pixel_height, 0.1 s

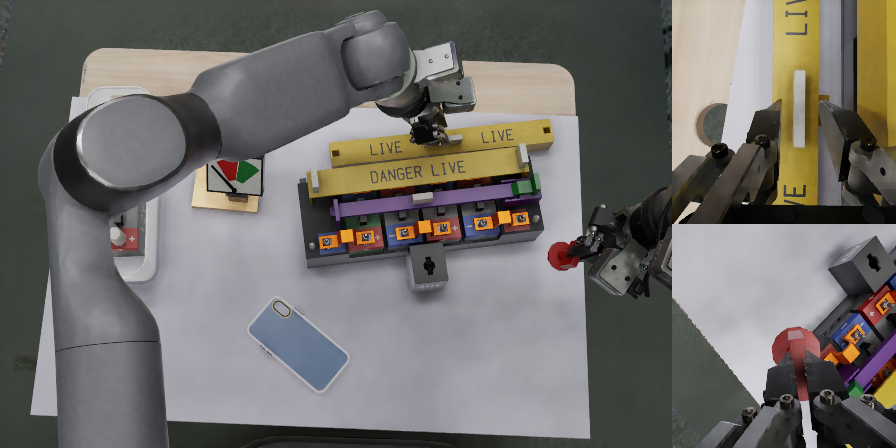R 304 1049 244, -31 95 1, -84 -28 46, 9. L 158 1152 451, 42 91 4, 11 0 -99, 25. Camera 1230, 0 97 26, 100 0 0

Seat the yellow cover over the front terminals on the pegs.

R575254180500501500491 L444133078500500500501
